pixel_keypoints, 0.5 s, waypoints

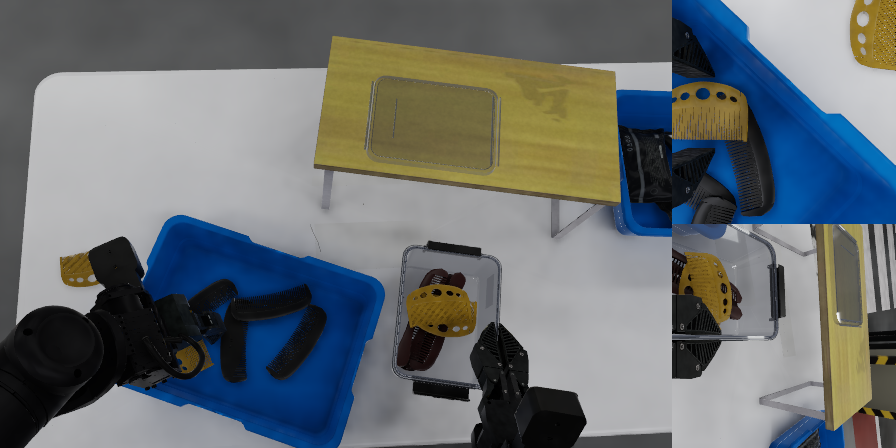R 199 142 745, 6 -58 81, 99 15 4, 4. L -213 172 838, -4 33 94, 90 -40 18, 67. Camera 869, 4 -33 -94

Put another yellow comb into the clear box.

R674789500650667500665670500 L326658467368663469325693474
